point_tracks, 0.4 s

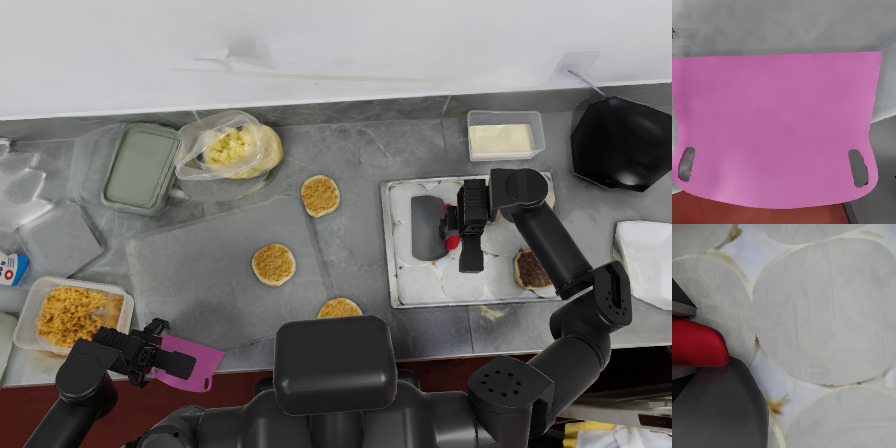R 281 24 1279, 0 30 95, -100 -3 1, 35. L -400 289 1205, 1 28 96, -29 92 -26, 102. Camera 1245, -1 -30 -95
0: (466.1, 218.2, 1.165)
1: (466.1, 234.2, 1.279)
2: (443.1, 233.6, 1.279)
10: (137.0, 350.7, 1.089)
11: (146.2, 380.8, 1.189)
12: (167.0, 327.0, 1.221)

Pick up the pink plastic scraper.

0: (466.0, 218.3, 1.165)
1: (458.9, 234.1, 1.279)
2: (450.3, 233.9, 1.279)
10: (131.0, 400.3, 1.051)
11: (156.7, 386.5, 1.175)
12: (162.2, 358.3, 1.160)
